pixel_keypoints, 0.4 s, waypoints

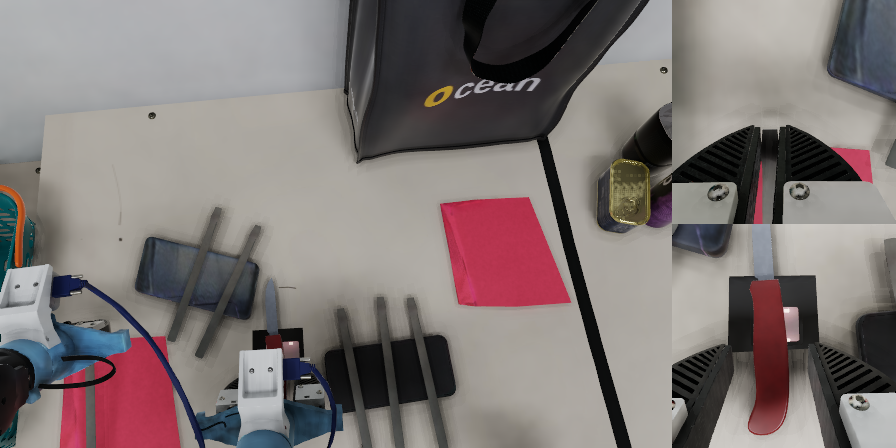R -78 205 683, -3 -20 98, 100 -5 2, 51. L -320 137 680, -4 -5 100, 99 -12 4, 11. Camera 733, -1 -33 -94

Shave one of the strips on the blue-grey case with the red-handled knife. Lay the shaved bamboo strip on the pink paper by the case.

R461789428435712441496706440 L213707529267667524248670524
